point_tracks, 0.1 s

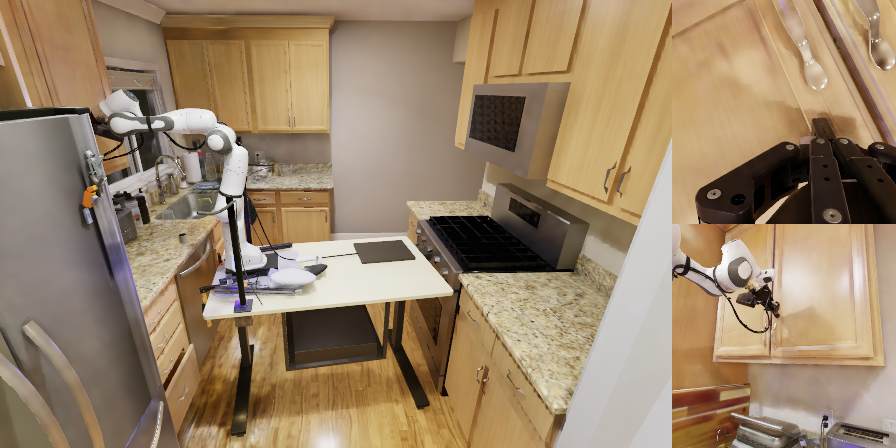R -1193 -394 1480, -86 49 15, -18 -1 -98, 1. Camera 893, 0 -92 -38
0: (92.6, 122.8, 1.462)
1: (75.0, 137.7, 1.490)
2: (70.5, 136.4, 1.469)

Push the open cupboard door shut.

0: (90.9, 121.1, 1.451)
1: (73.3, 135.6, 1.480)
2: (68.7, 134.4, 1.460)
